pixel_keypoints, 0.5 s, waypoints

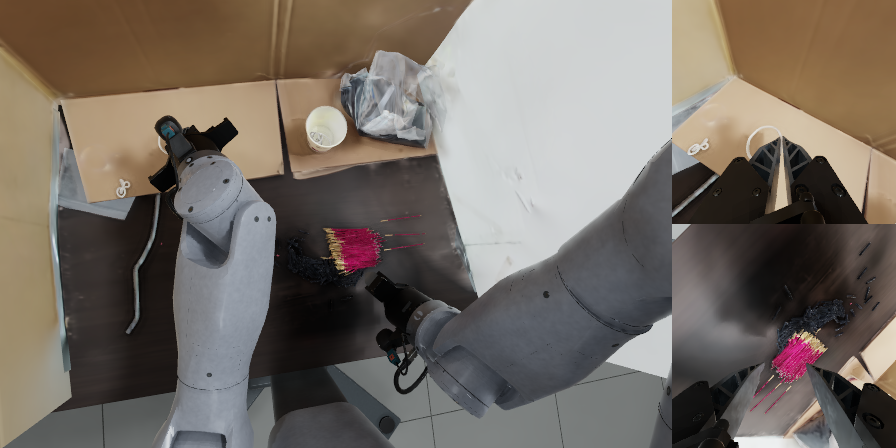R 75 109 660, -39 -26 88, -66 -59 -46, 49. L -249 -143 592, -52 -51 68, 76 -64 9, 2. Camera 713, 21 -11 -97

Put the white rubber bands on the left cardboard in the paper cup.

R579636500553604502528573498 L491357489473330521466341527
